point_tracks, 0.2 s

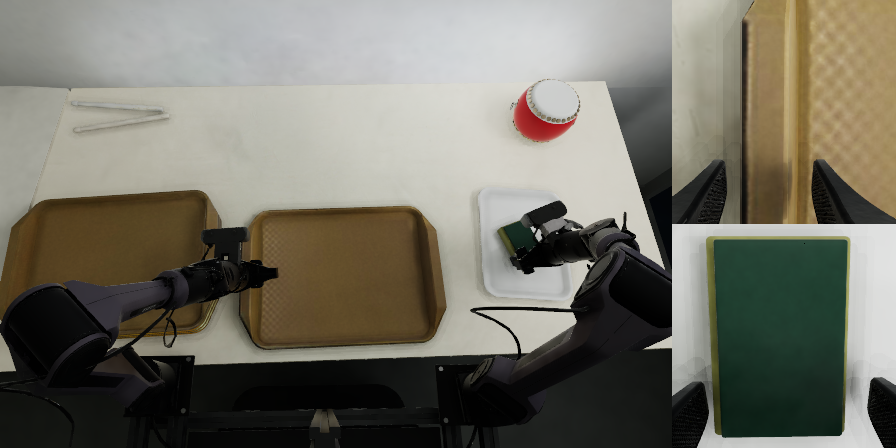R 435 64 959, -11 15 98, 92 -35 16, 84. L -191 103 921, 6 4 100, 100 -7 -6, 47. Camera 942, 2 -36 -93
0: (567.5, 247.8, 0.841)
1: (512.7, 261.6, 0.951)
2: (553.1, 244.5, 0.967)
10: (228.1, 277.1, 0.801)
11: (261.3, 271.6, 0.919)
12: (230.3, 273.6, 0.923)

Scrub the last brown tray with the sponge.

0: (565.1, 248.7, 0.844)
1: (510.8, 261.7, 0.955)
2: (551.0, 245.3, 0.970)
10: (228.5, 277.6, 0.804)
11: (260.8, 272.5, 0.922)
12: (230.3, 274.3, 0.925)
